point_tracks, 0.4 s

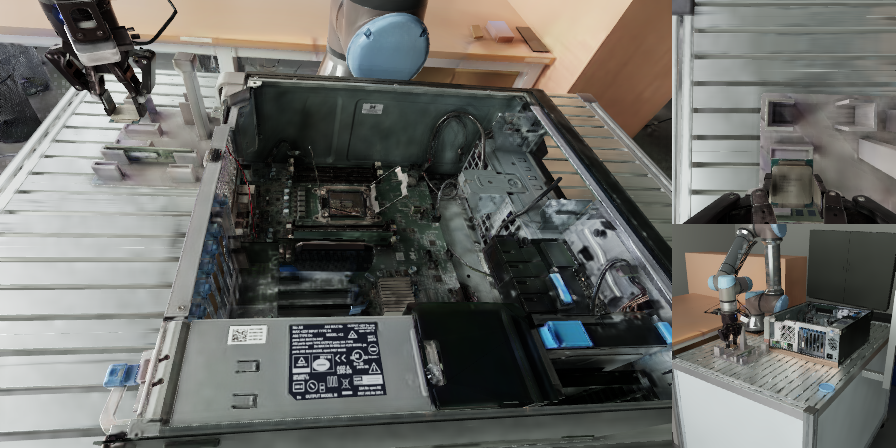R -339 -187 534, -9 61 79, 100 2 10, 42. Camera 407, 9 -61 -78
0: (88.7, 27.8, 0.440)
1: (105.3, 106.9, 0.531)
2: (146.2, 108.9, 0.537)

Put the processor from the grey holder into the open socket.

0: (76.0, -105.9, 0.323)
1: (117.2, 25.6, 0.417)
2: (134.7, 28.6, 0.416)
